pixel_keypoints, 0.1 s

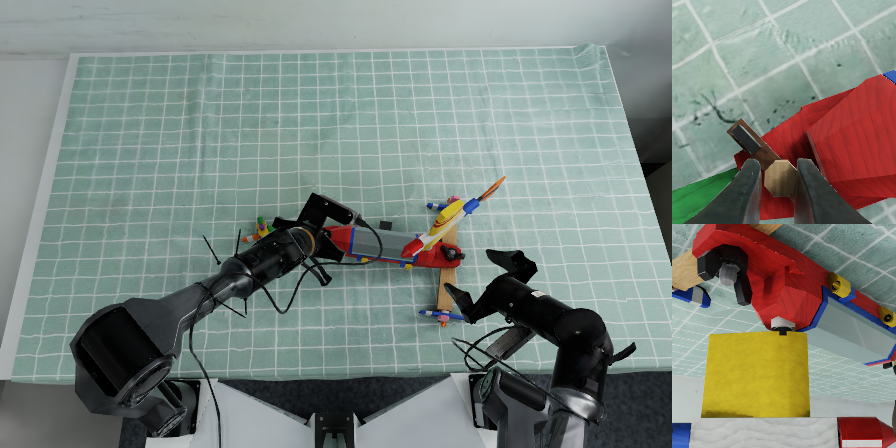R 235 86 783, -41 -30 86, -80 56 -19, 93. L -34 20 897, 22 -9 97, 88 45 -16, 13. Camera 928, 0 -36 -93

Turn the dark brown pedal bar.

R687620500659545500609603499 L458522502485520499478511498
